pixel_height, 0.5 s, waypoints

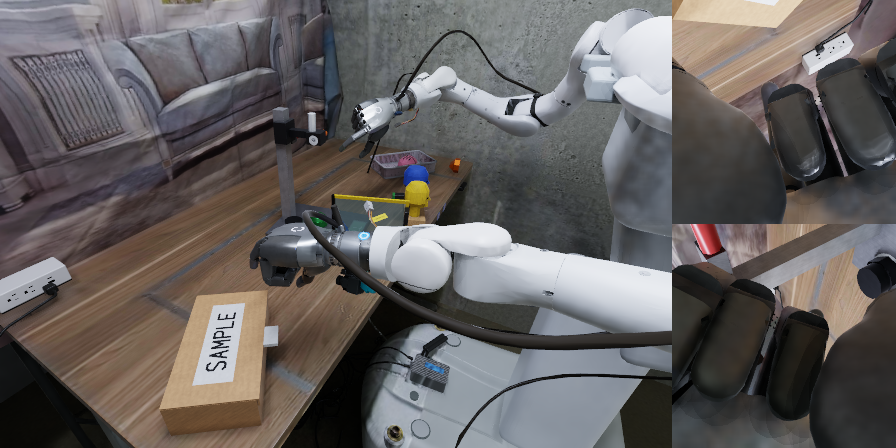R 45 331 982, -63 76 16, 68 44 58, 74, tips -53 -119 236, -52 -210 237, -13 -141 136, 7 -140 130, 21 -146 122. L -104 397 478, -41 91 6, -91 -41 7, 73, tips -71 129 221, -71 216 220, -25 149 130, -6 151 126, 10 156 118. Camera 546, 0 51 86, 100 0 0

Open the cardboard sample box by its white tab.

R352149215500500500502t500499500i500501500 L287317110500493511503t500500500i500500500
